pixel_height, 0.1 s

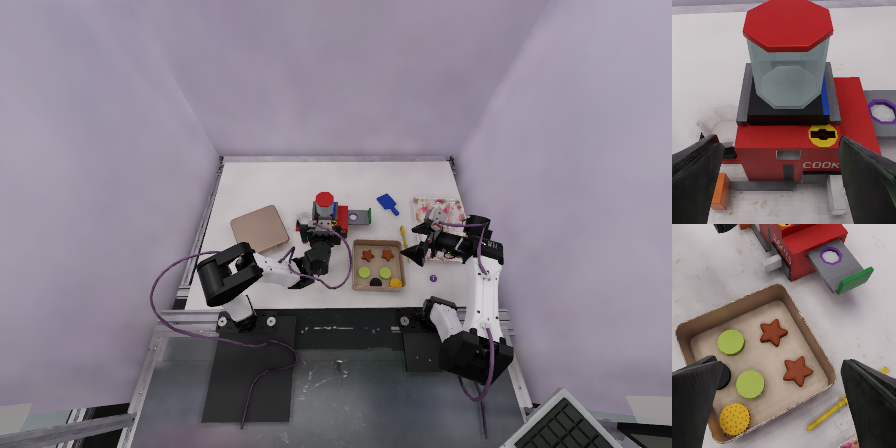R 235 722 370, -81 34 47, 50 0 87, 82. L -44 797 468, 1 5 100, 100 2 -1, 83. Camera 945, 1 86 51, 100 -1 0

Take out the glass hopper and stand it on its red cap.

R410240224500500500501 L322225149500501499499
